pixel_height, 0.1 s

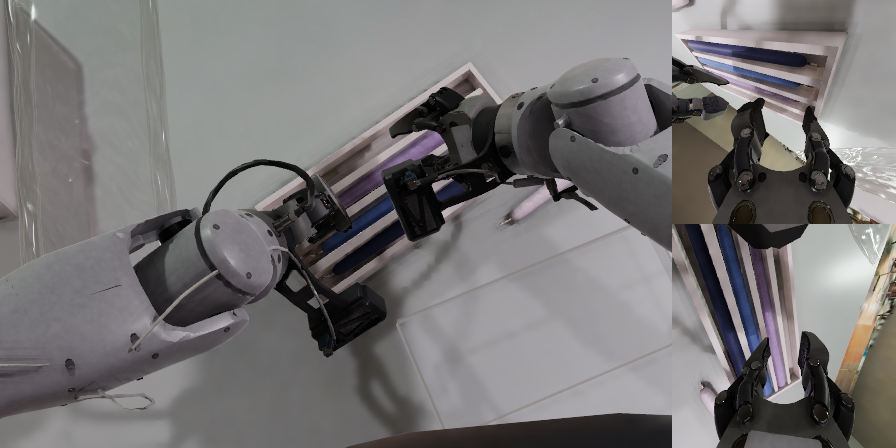R 79 976 353, -60 77 21, -39 -52 76, 39. L -26 982 274, 34 84 43, -75 52 -42, 49. Camera 1040, 0 96 26, 100 0 0

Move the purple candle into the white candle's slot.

R414146059500500499501 L313220054496500497499
